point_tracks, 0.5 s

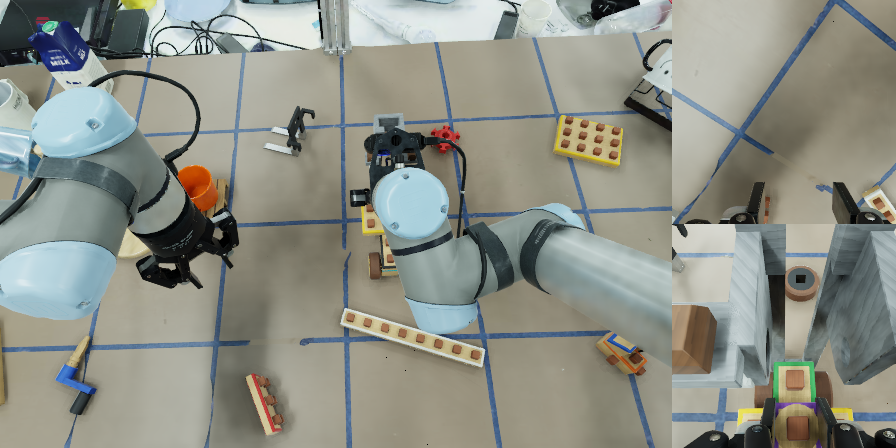R 92 -53 773, 3 -10 99, 100 -5 -3, 31. L -184 70 640, 13 52 85, 81 -55 21, 49. Camera 802, -5 -42 -91
0: (394.6, 197.4, 0.653)
1: (373.2, 195.2, 0.773)
2: (401.5, 193.8, 0.772)
10: (175.5, 230.1, 0.539)
11: (231.6, 257.6, 0.648)
12: (191.1, 284.6, 0.633)

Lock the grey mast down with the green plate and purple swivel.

0: (394.8, 196.5, 0.650)
1: (381.9, 193.8, 0.769)
2: (393.1, 193.2, 0.769)
10: (175.4, 229.9, 0.539)
11: (231.5, 257.5, 0.648)
12: (191.0, 284.4, 0.633)
